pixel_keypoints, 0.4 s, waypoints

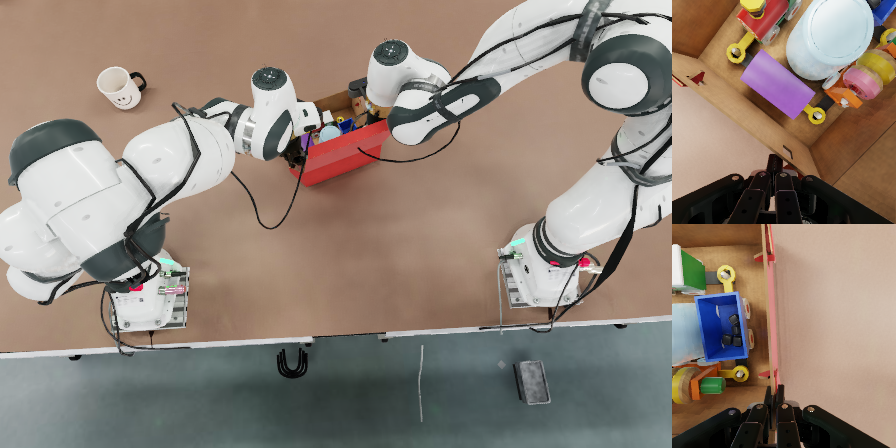R 116 -235 1186, 2 31 95, 93 -35 10, 6. L -119 -168 1167, 3 34 94, 87 45 -19, 3. Camera 1139, -1 -31 -95

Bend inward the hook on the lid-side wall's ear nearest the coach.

R545340500538377501545375500 L450377500461415499451407501
